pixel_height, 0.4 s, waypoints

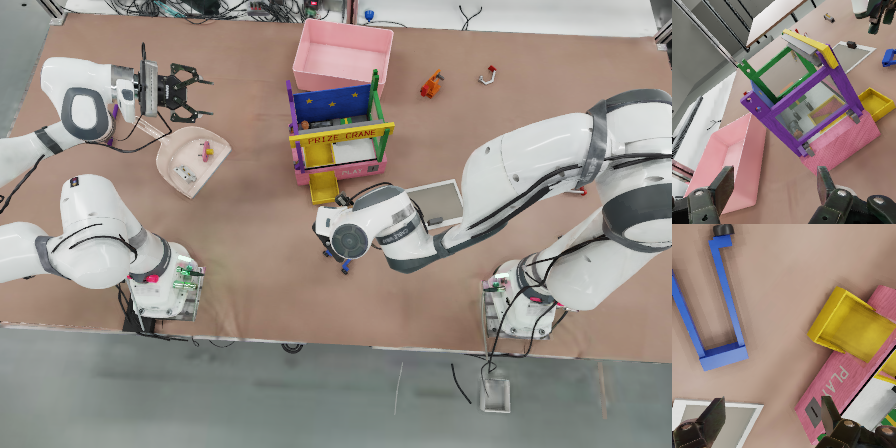R 64 945 360, 10 86 50, -63 -33 70, 78. L -329 800 624, 88 44 17, -12 55 -82, 68. Camera 1090, 1 95 32, 100 -1 0

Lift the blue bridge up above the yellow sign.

R363227093465489480499 L211099291500500500501
